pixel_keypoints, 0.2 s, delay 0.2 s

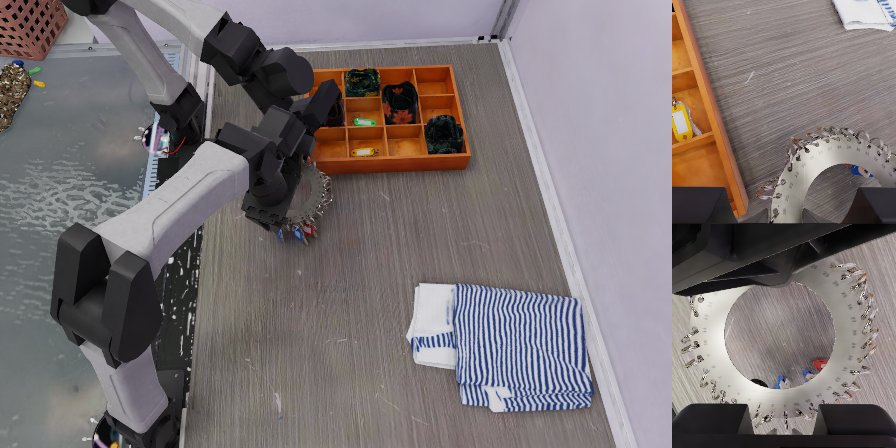R -115 7 825, 7 25 97, 94 31 -15, 13. L -73 -118 889, 50 64 58, -34 76 -55, 27. Camera 832, 0 -45 -89

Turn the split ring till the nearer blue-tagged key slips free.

R422478504430499504447507504 L426337501460415509464404493
